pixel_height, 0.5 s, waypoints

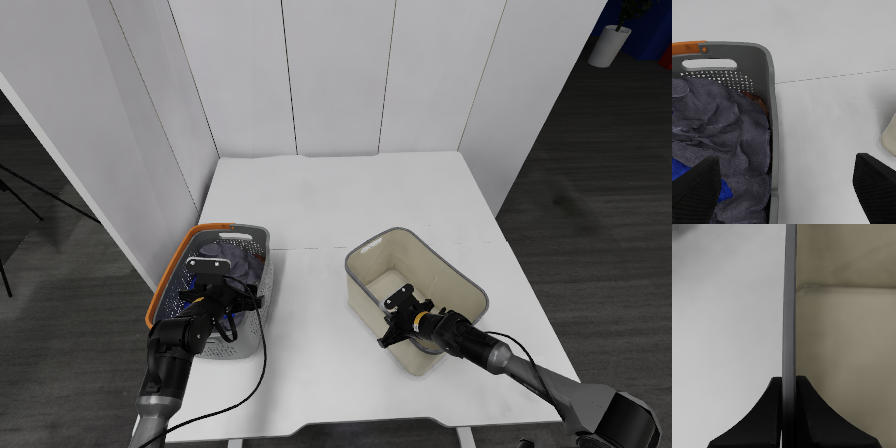R 140 771 393, -37 77 52, 79 -3 61, 6. L -214 616 393, 11 59 80, 99 -2 -12, 75. Camera 968, 0 73 68, 100 0 0

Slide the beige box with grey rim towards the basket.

R377315190497486501494 L267262339499514493491
